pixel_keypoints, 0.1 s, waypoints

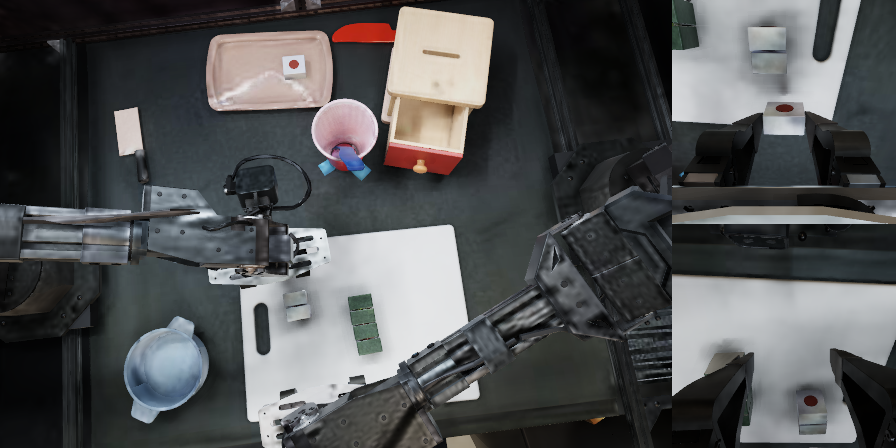R -12 237 597, 3 19 98, -98 18 -1, 60. L -86 64 632, -2 19 98, -98 18 -5, 39. Camera 714, -1 -19 -98

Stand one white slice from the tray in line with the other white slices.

R485786500522746499461762501 L436564478444576485458573480
